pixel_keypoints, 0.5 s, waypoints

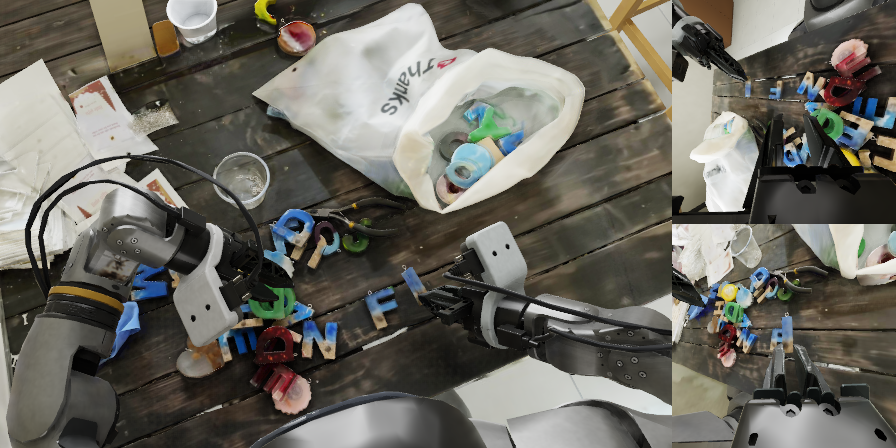R 106 81 638, -60 -9 80, 78 -27 56, 10. L -62 68 614, 70 40 58, -69 57 44, 21. Camera 701, 0 -32 -95

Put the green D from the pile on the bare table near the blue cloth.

R671663498590620524605611509 L381528477430607512458596522
